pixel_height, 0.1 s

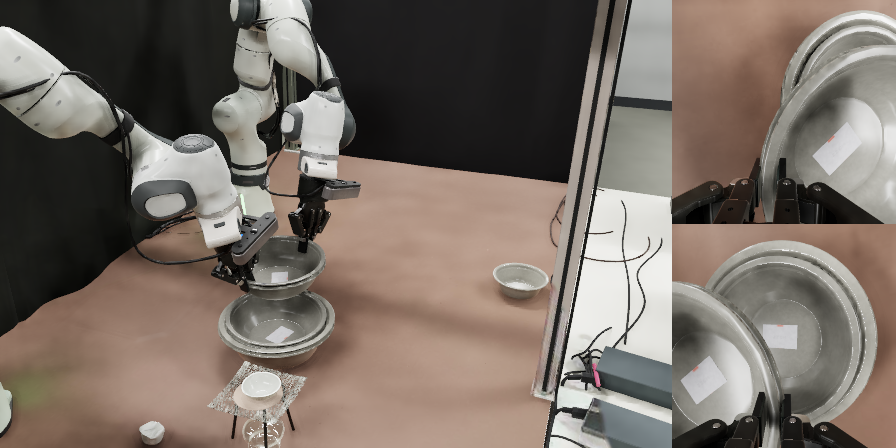R -187 689 1164, 18 95 24, -55 30 -78, 15. L -71 689 1328, -16 96 -23, -58 -28 -77, 15. Camera 860, 0 43 90, 100 0 0

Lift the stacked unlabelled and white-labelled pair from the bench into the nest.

R247296167500494502485 L305257166500493503485
